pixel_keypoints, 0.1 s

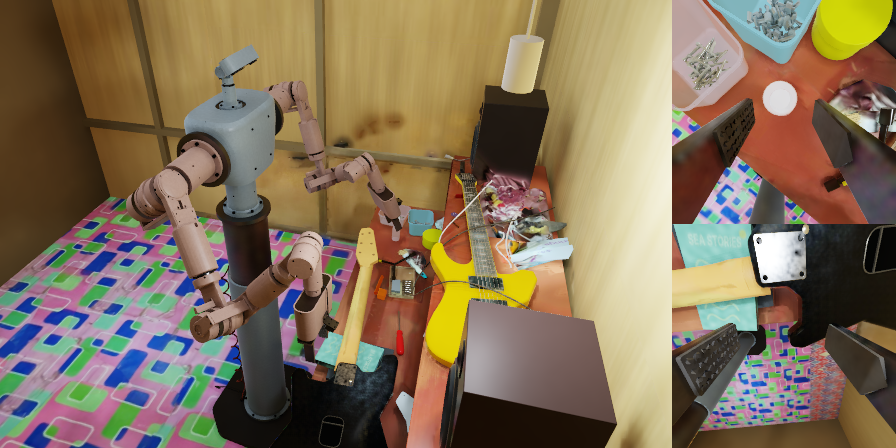R -50 317 1303, 3 84 54, -34 51 -79, 82. L 225 -2 1930, 36 67 65, 41 51 -76, 55. Camera 1170, 0 -83 -56

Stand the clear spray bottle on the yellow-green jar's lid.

L550470505563509508554496503
